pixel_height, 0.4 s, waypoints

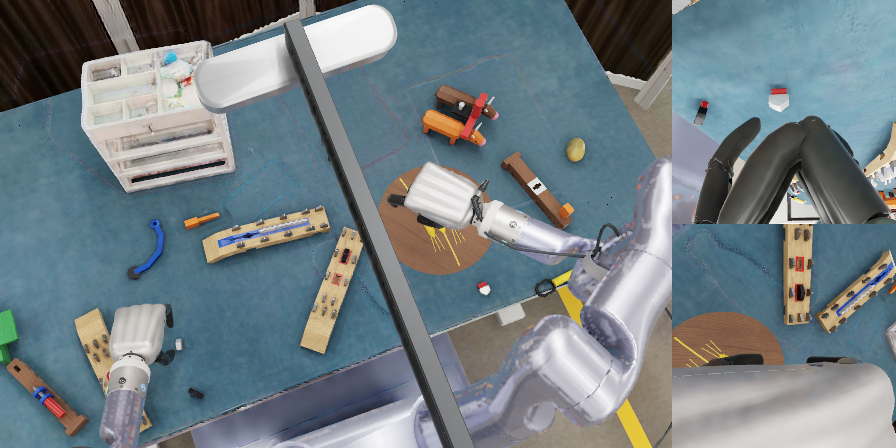R 121 1104 438, -41 91 -2, -86 -38 34, 40, tips -15 95 117, -32 123 143, -31 74 86, -43 74 67, -58 71 57. L -282 1214 249, 50 86 5, -10 0 100, 38, tips 22 93 121, 45 121 143, 34 77 77, 47 83 63, 62 81 51. Camera 1262, 0 94 35, 100 0 0

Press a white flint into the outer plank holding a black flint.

R409211158500500500505t500500500i500499500m500500500 L166343043499498501506t500500500i500500500
